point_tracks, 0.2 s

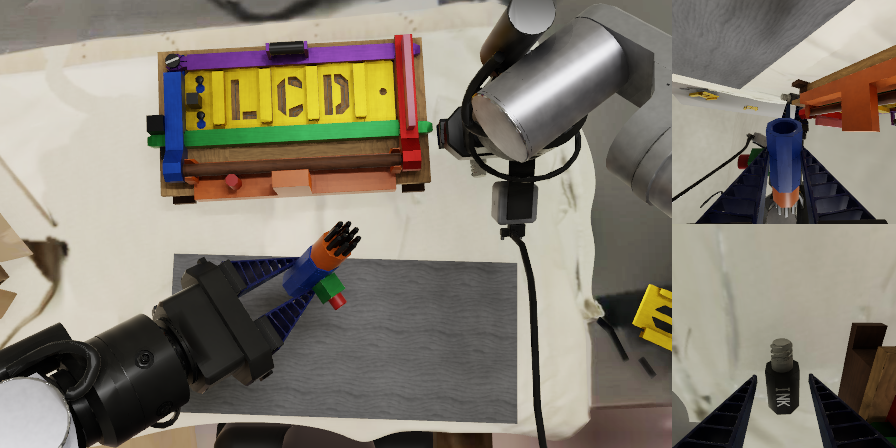R 176 -98 745, 3 11 99, -100 8 2, 54. L -36 55 613, 70 -37 61, -57 -81 17, 32. Camera 749, 3 -10 -100
0: (502.0, 117.0, 0.626)
1: (507.9, 142.6, 0.744)
2: (448.3, 147.3, 0.745)
10: (201.7, 334.1, 0.540)
11: (286.4, 257.0, 0.617)
12: (314.7, 299.0, 0.609)

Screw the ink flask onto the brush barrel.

0: (501.5, 116.3, 0.627)
1: (490.5, 143.0, 0.746)
2: (465.1, 145.3, 0.746)
10: (201.7, 334.0, 0.540)
11: (295.1, 269.8, 0.615)
12: (306.0, 285.9, 0.611)
